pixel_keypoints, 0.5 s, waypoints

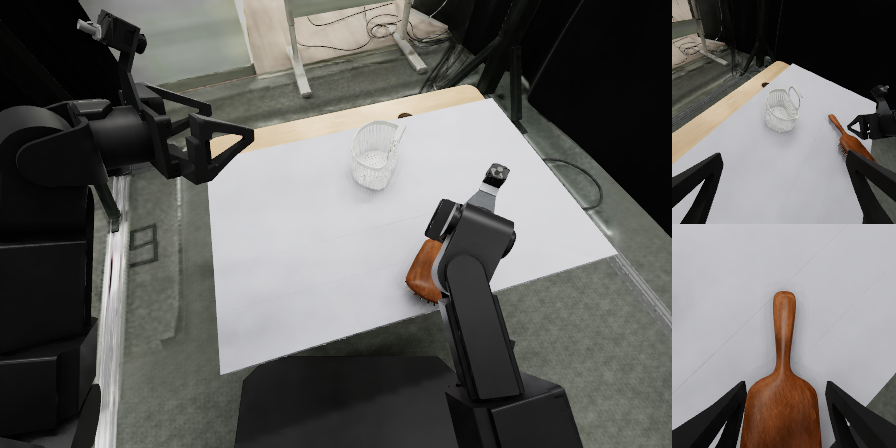R 221 12 535, 27 1 96, 87 43 -24, 61. L -141 -126 371, 69 -35 63, 71 49 -51, 99. Base. Camera 572, -2 -49 -87

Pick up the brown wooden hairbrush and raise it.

R625502647600497613632520621 L274374501 B500500500
